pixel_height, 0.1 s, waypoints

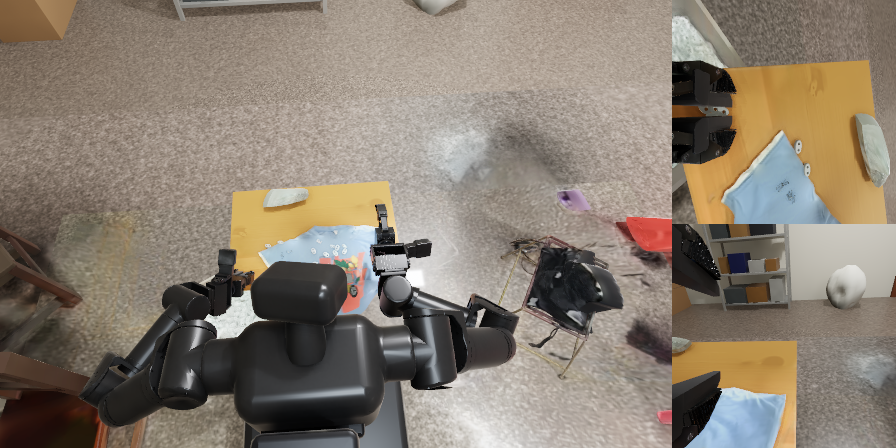R 122 1165 656, -6 48 88, 3 88 -48, 82. L -327 1302 516, 7 79 60, 99 0 -12, 10. Camera 1318, -1 88 48, 100 1 0

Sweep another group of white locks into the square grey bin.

R378217153500500500500 L243284014499511500499
